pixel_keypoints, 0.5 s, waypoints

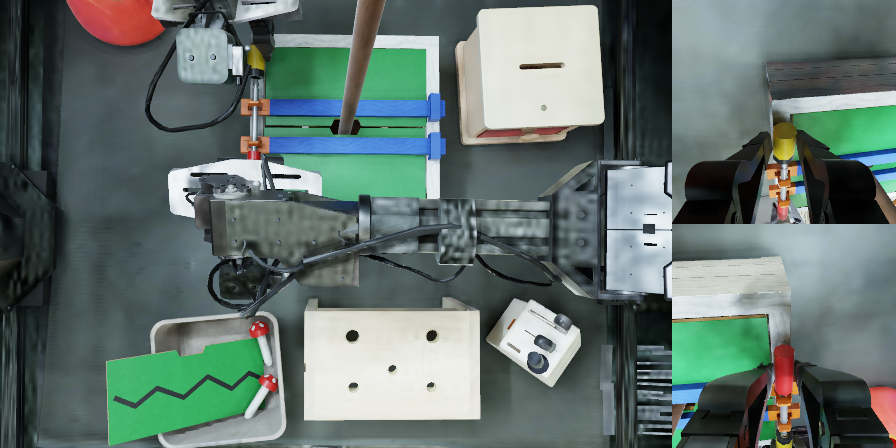R -98 -65 584, -10 -27 96, -99 -2 -11, 16. L -97 -204 588, 11 32 94, 99 0 -12, 20. Camera 701, 3 -3 -100

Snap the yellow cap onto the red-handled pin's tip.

R412434502427410500410410503 L387160495427274498411274494
